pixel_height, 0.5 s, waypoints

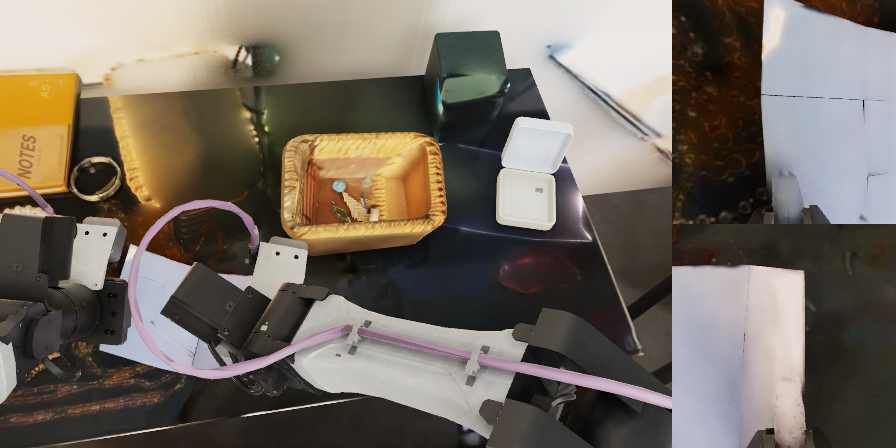R -50 753 257, -10 88 46, 98 16 -10, 9. L -224 757 277, 16 88 44, 99 -11 -12, 8. Camera 834, 4 89 45, 100 -5 0

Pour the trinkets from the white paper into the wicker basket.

R276327050502503496497 L116306050499501498496
